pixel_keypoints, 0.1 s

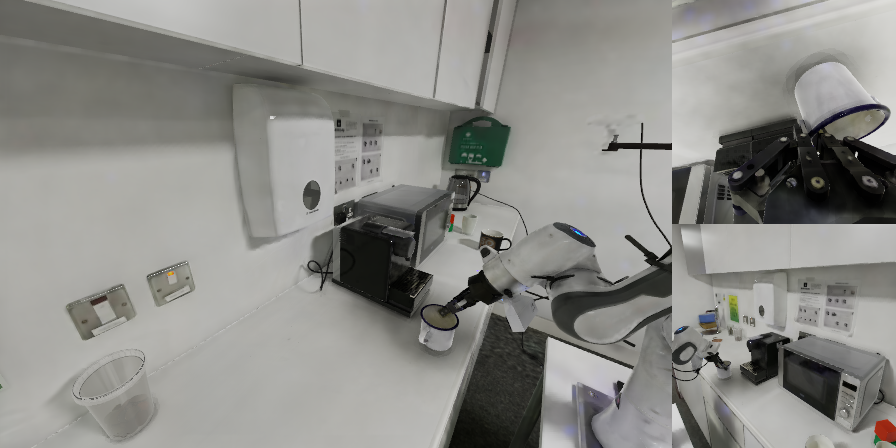R 294 237 675, -47 64 60, -74 9 -67, 10. Camera 546, 0 -93 -36

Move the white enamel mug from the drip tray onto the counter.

R640604516605634509602637519
